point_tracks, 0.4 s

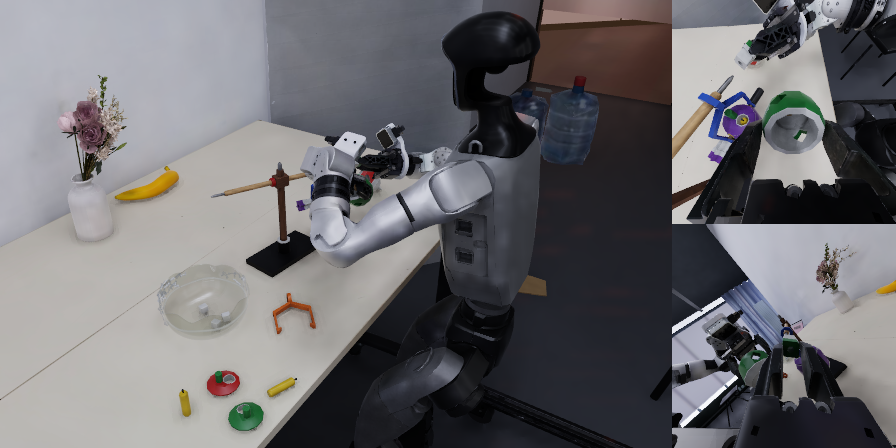R 50 -133 1265, -89 0 -46, -46 21 87, 17. L 40 -71 1169, 38 20 91, 85 32 -42, 60. Camera 718, 0 -85 -52
0: (405.2, 164.9, 1.321)
1: (363.3, 159.5, 1.249)
2: (354.8, 164.7, 1.281)
10: (333.0, 171.3, 1.061)
11: (373.3, 194.1, 1.152)
12: (338.8, 182.3, 1.186)

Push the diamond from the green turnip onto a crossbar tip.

0: (403.0, 165.5, 1.317)
1: (359.4, 161.1, 1.250)
2: (354.1, 164.3, 1.270)
10: (332.1, 171.1, 1.060)
11: (368.9, 192.9, 1.155)
12: (340.9, 183.2, 1.182)
